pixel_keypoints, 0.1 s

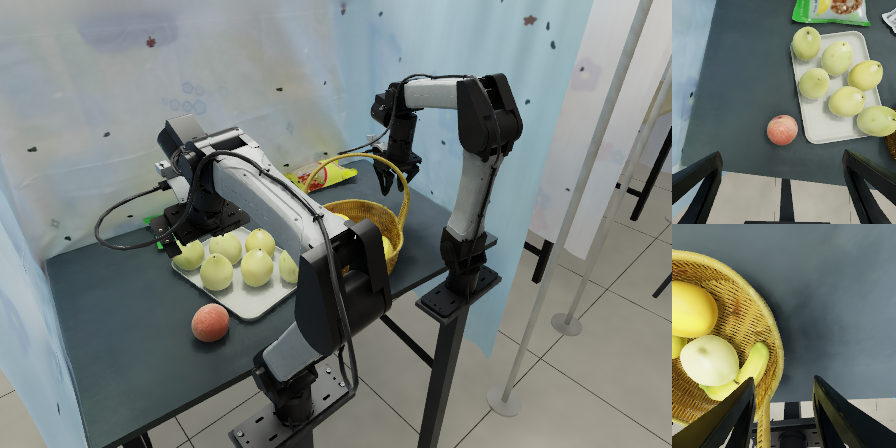R 141 -90 1124, -8 81 58, 88 -22 42, 46. L -237 25 769, -36 47 81, 74 -38 56, 97. Camera 719, -1 -82 -58

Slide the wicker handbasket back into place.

R564383499547452498566446496 L372467496390501496331540500
